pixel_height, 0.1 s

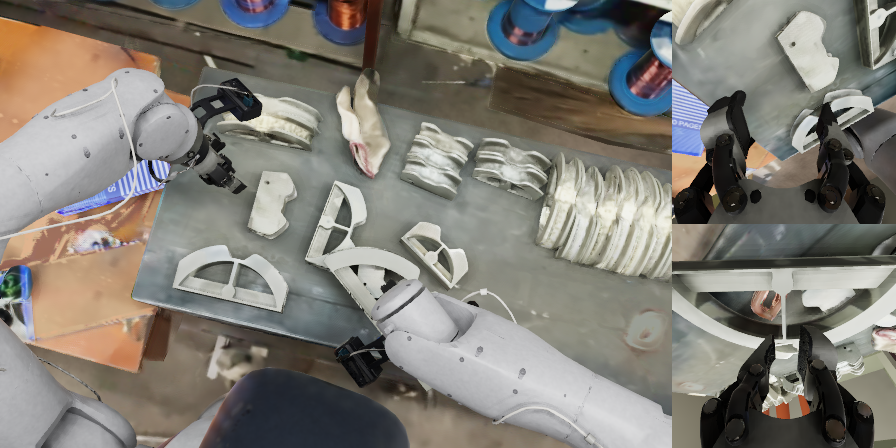R 105 993 112, 3 98 21, -62 -15 77, 23. L -179 961 322, 25 97 2, 67 -16 -73, 67. Camera 1213, 0 97 24, 100 0 0

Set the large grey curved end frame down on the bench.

R402305192500500498499 L225172252500500500501
